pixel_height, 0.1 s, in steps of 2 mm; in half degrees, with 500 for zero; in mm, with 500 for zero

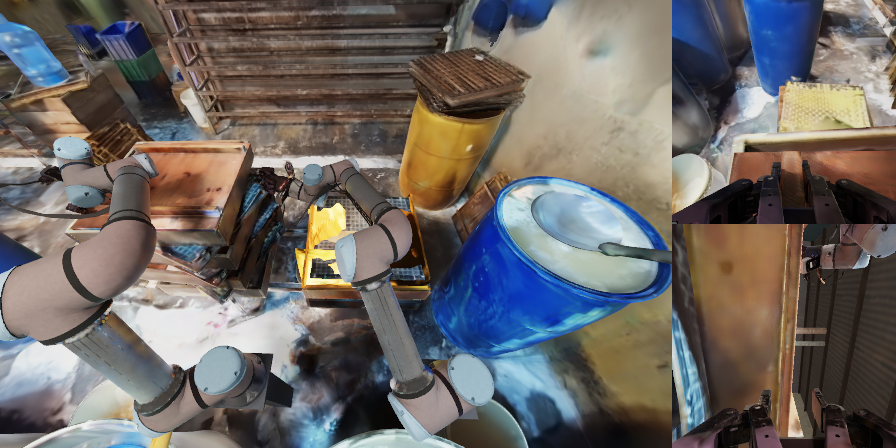R -359 702 827, -94 -13 32, 13 -99 -4, 44. L -916 661 614, -55 83 2, 4 1 100, 23. Camera 1724, -2 78 62, 100 2 0

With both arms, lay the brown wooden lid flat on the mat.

R255176511500500500499 L087208534501500501477
